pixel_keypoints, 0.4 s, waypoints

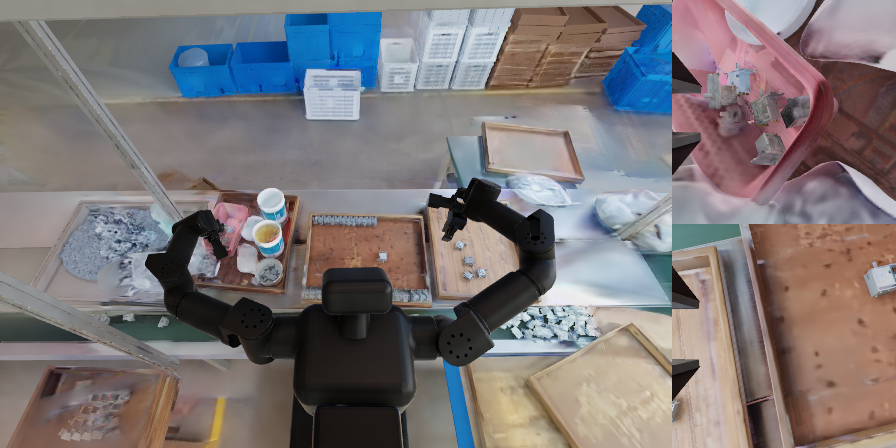R 429 40 1235, -14 64 75, 26 -71 65, 39. L -520 29 1371, -21 8 98, -88 41 -22, 31. Camera 1274, -2 -56 -83

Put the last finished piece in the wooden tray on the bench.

R623485500609522503610509497 L373499479373505481384498481
